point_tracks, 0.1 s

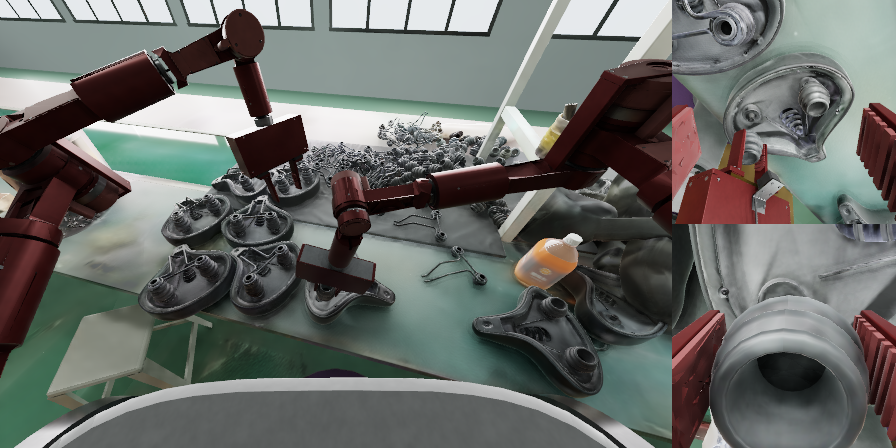R -25 168 591, -18 57 80, 96 27 2, 47. L -124 -85 572, 16 78 60, 70 -52 49, 62. Base. Camera 648, 0 -69 -72
0: (334.5, 269.7, 0.495)
1: (314.1, 285.1, 0.590)
2: (338.9, 291.8, 0.592)
10: (271.1, 142.7, 0.500)
11: (299.4, 183.1, 0.593)
12: (273.2, 197.7, 0.552)
base: (0.000, 0.000, 0.000)

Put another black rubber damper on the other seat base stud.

0: (334.4, 269.7, 0.497)
1: (317.9, 285.5, 0.593)
2: (334.5, 290.1, 0.594)
10: (270.9, 142.6, 0.500)
11: (299.2, 183.1, 0.592)
12: (273.1, 197.6, 0.552)
